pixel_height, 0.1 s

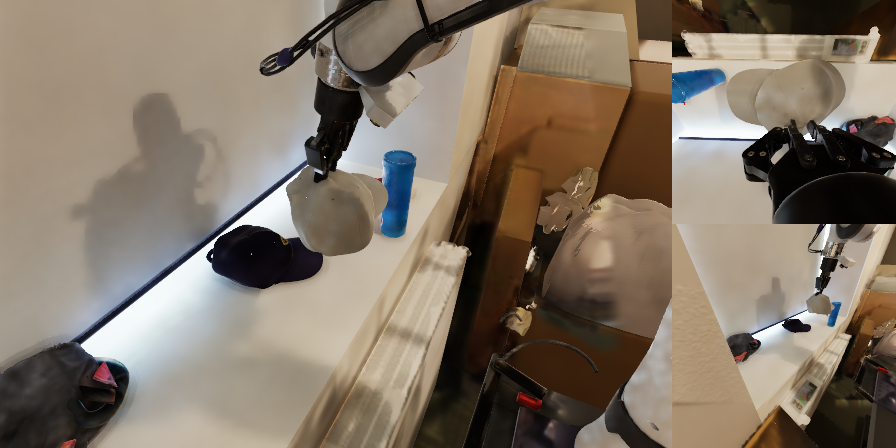R -18 341 642, -17 98 11, -47 2 -88, 26. Camera 670, 0 57 82, 100 0 0

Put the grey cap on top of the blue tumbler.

R336156351498499501474
